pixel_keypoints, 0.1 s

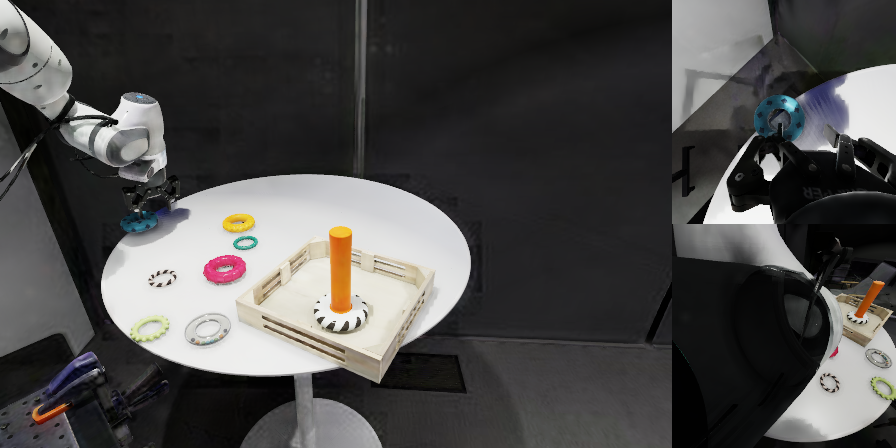R -510 -36 1106, -21 72 66, 76 -31 58, 73. Camera 528, -1 -88 -48

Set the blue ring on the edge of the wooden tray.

R317435509305490512336477507
